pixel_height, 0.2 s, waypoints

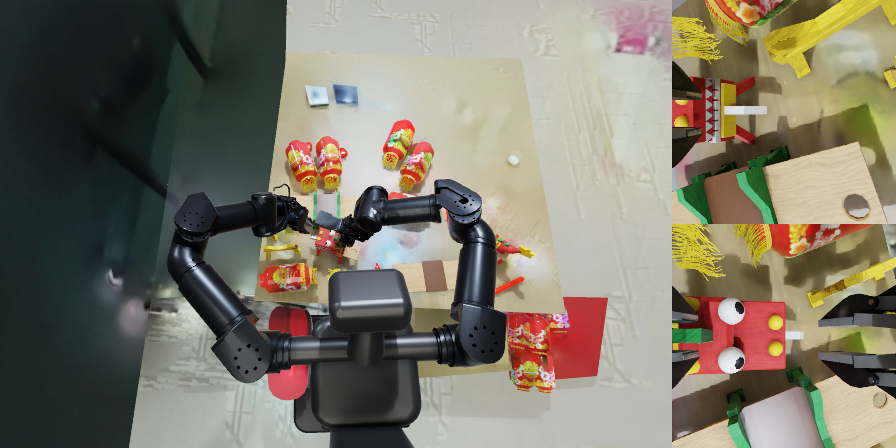R 5 1155 333, -27 96 9, 32 0 95, 21. L -117 1155 379, 32 94 -11, 33 -1 94, 21. Camera 1326, -1 95 32, 100 1 0

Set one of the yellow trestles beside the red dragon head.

R341238181500500501501 L308228171500500500499
